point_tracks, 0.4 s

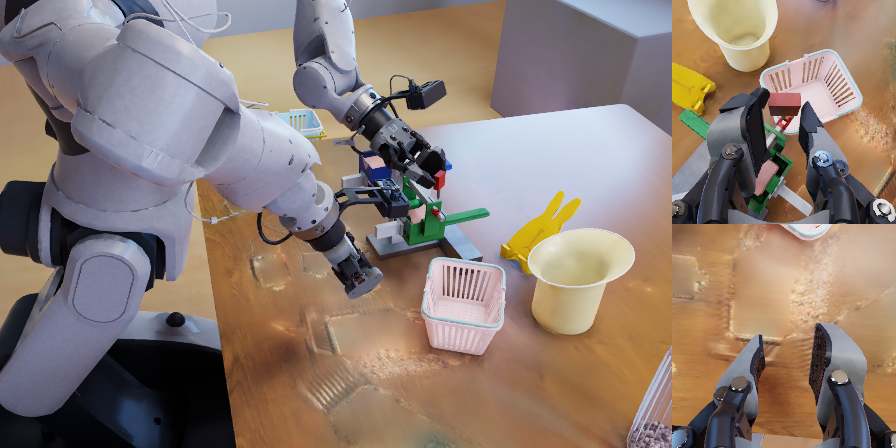R 42 84 1011, 47 60 65, 34 55 -76, 34. L 159 -76 1096, 71 69 -13, -57 45 -69, 20. Camera 822, 0 -81 -59
0: (325.5, 232.4, 0.933)
1: (356.9, 268.5, 1.032)
2: (370.4, 290.6, 0.990)
10: (379.8, 128.8, 1.112)
11: (426.6, 182.7, 1.082)
12: (438.2, 172.7, 1.110)

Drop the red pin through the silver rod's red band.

0: (324.9, 232.6, 0.933)
1: (356.2, 268.8, 1.032)
2: (369.5, 290.7, 0.991)
10: (380.8, 134.7, 1.116)
11: (429.7, 186.6, 1.091)
12: (436.8, 180.4, 1.109)
